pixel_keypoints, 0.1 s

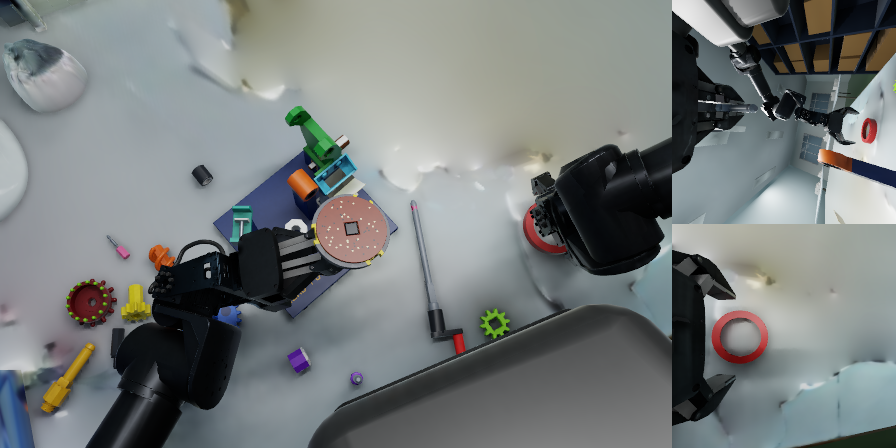R 359 -1 899, 24 14 96, 37 90 -23, 107. L 8 25 635, 92 -28 -29, -17 -92 36, 11. Camera 907, 0 -25 -97

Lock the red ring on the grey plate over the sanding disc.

R729482508700451506734551507 L417571500505520497508544504
